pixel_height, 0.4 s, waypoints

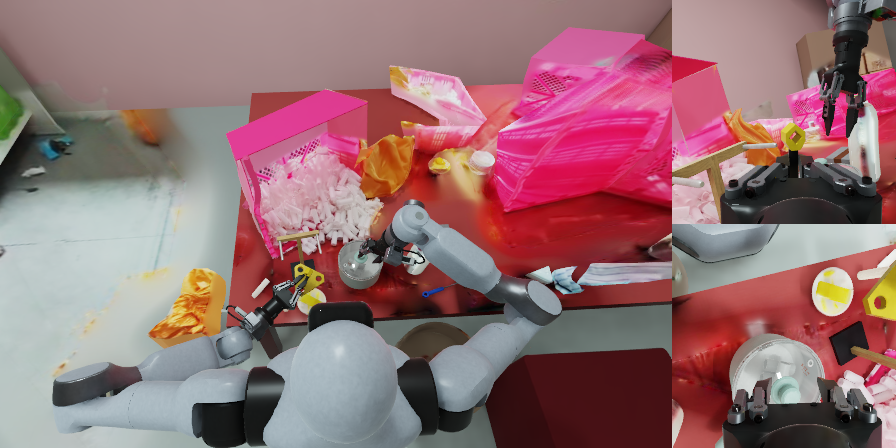R 104 1055 579, -34 93 15, -92 -36 17, 53. L -82 1035 513, 67 -1 74, 73 20 -66, 11. Camera 1256, 0 83 56, 100 0 0

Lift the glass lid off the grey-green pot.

R363254185531482462504 L293274206492453487489
